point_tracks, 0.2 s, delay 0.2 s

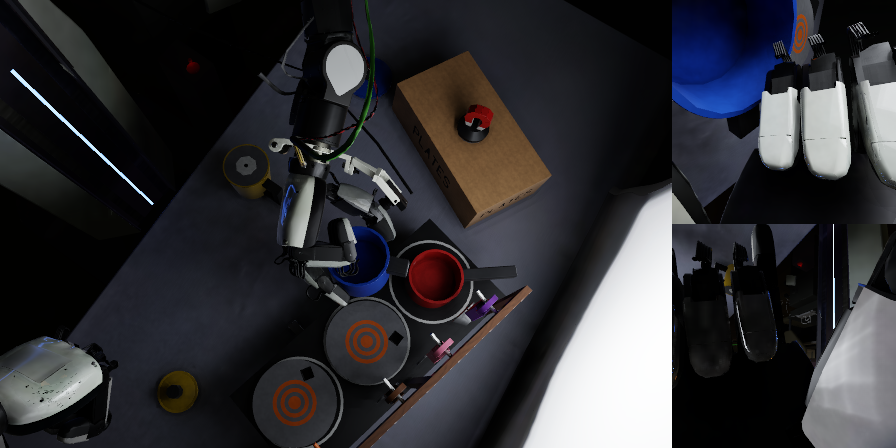R -299 215 594, -53 25 81, -55 63 -55, 90, tips 39 129 71, 43 9 79, 22 74 7, 36 73 -8, 46 74 -26. L 37 51 702, 32 50 80, -57 78 -26, 78, tips 45 -119 68, 44 -15 73, 24 -71 8, 36 -69 -6, 50 -67 -21. Camera 833, 0 -28 -96
0: (74.6, 430.0, 0.496)
1: (99.2, 383.4, 0.624)
2: (14.1, 468.3, 0.564)
3: (0.039, 0.129, 0.071)
4: (0.043, 0.009, 0.079)
5: (0.022, 0.074, 0.007)
6: (0.036, 0.073, -0.008)
7: (0.046, 0.074, -0.026)
10: (334.0, 215.9, 0.606)
11: (343.0, 295.7, 0.689)
12: (385.8, 233.9, 0.715)
13: (0.045, -0.119, 0.068)
14: (0.044, -0.015, 0.073)
15: (0.024, -0.071, 0.008)
16: (0.036, -0.069, -0.006)
17: (0.050, -0.067, -0.021)

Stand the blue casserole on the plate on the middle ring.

0: (74.7, 429.7, 0.497)
1: (100.9, 381.7, 0.626)
2: (12.3, 470.1, 0.563)
4: (0.043, 0.010, 0.079)
10: (326.9, 269.0, 0.569)
11: (347.6, 325.0, 0.664)
12: (363.6, 283.9, 0.681)
